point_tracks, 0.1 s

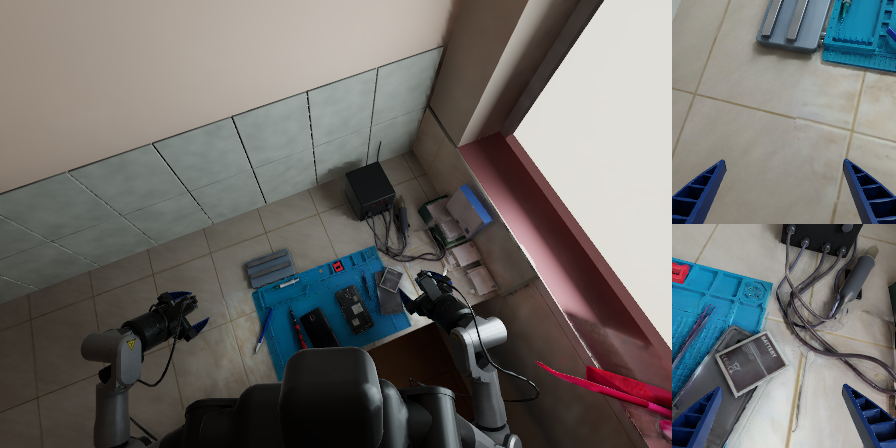R 239 180 1174, -35 -33 88, 81 -57 11, 89. L -413 248 1138, 36 -13 92, 62 78 -13, 87. Camera 1254, -1 -39 -92
0: (437.6, 303.5, 1.069)
1: (400.5, 293.8, 1.168)
2: (428.9, 272.8, 1.180)
10: (164.3, 323.1, 1.027)
11: (206.3, 322.8, 1.131)
12: (185.6, 293.5, 1.145)

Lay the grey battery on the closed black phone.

0: (432.8, 296.0, 1.072)
1: (397.8, 292.7, 1.175)
2: (423.6, 269.5, 1.189)
10: (169.7, 320.8, 1.025)
11: (208.2, 326.3, 1.129)
12: (192.9, 293.9, 1.145)
